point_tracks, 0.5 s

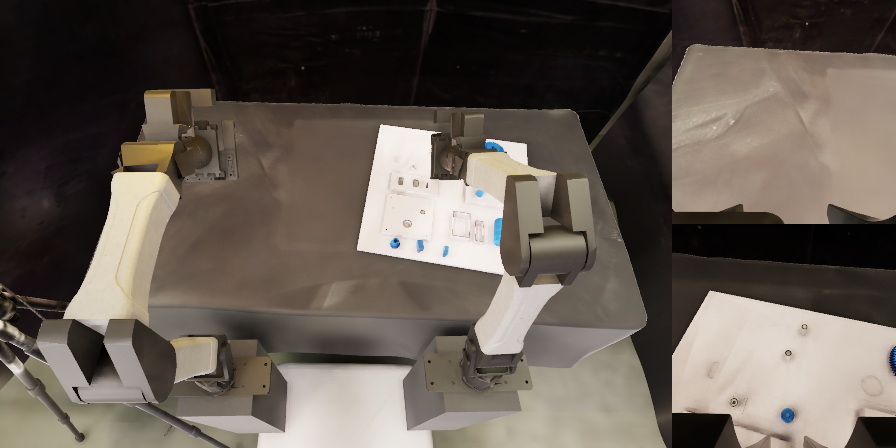R 249 -123 968, -3 -25 97, 100 -4 2, 28. L -232 -101 769, 0 -27 96, 100 -2 0, 73. Camera 821, -1 -51 -86
0: (456.0, 179.6, 0.852)
1: (430.2, 172.7, 0.967)
2: (450.2, 172.0, 0.968)
10: (192.1, 181.7, 0.653)
11: (238.1, 170.3, 0.768)
12: (189.2, 171.4, 0.769)

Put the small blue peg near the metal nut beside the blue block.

0: (456.6, 177.6, 0.853)
1: (431.3, 170.7, 0.968)
2: (451.3, 169.8, 0.969)
10: (192.1, 181.6, 0.653)
11: (238.2, 170.3, 0.769)
12: (189.2, 171.4, 0.769)
